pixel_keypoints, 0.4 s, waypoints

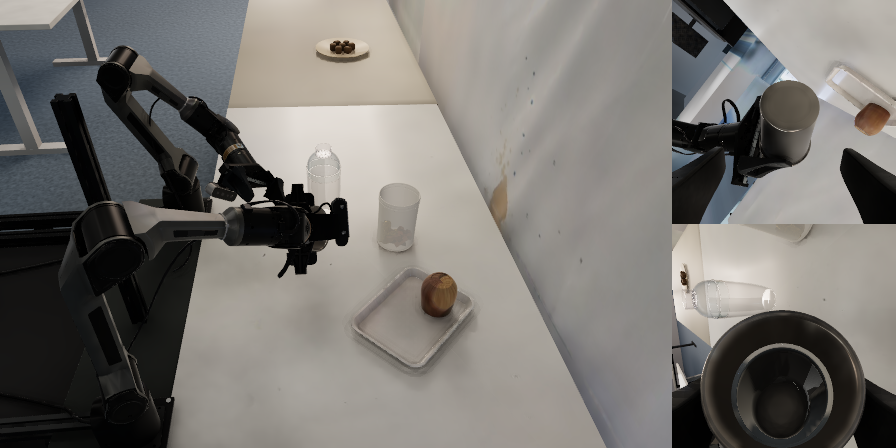R -61 11 1015, 6 3 100, 5 100 -3, 82. L -149 -51 1085, 51 70 -50, 58 14 80, 94. Camera 851, 1 -77 -63

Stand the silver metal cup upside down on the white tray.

R458501495465476494466522497 L410418496450479493414466497
